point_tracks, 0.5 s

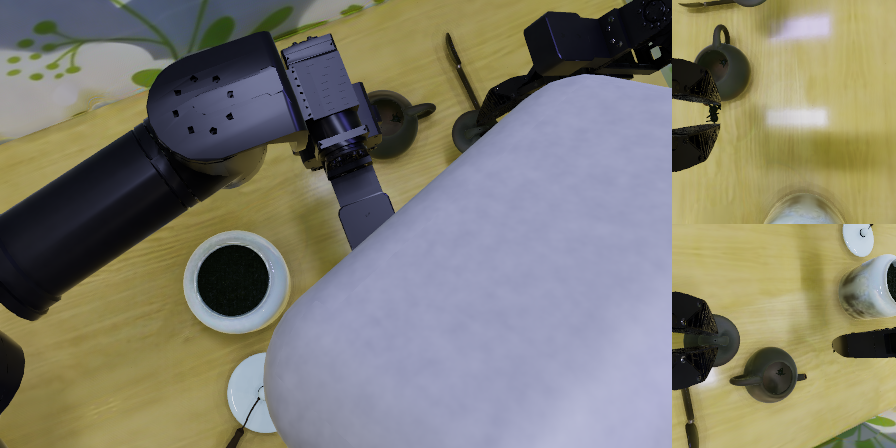R 180 -116 796, -51 26 82, -24 -96 16, 9. L 7 -82 782, 6 9 99, -94 34 3, 19. Camera 879, 0 -16 -99
0: (566.9, 82.5, 0.698)
1: (490.1, 137.7, 0.793)
2: (483.5, 115.1, 0.798)
10: (335.2, 130.9, 0.663)
11: (326.4, 160.0, 0.782)
12: (357.5, 148.4, 0.781)

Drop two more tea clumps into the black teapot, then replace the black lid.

0: (567.0, 82.5, 0.698)
1: (489.2, 134.2, 0.794)
2: (484.7, 118.5, 0.797)
10: (378.4, 83.8, 0.714)
11: (371.7, 118.7, 0.834)
12: (397.0, 107.4, 0.831)
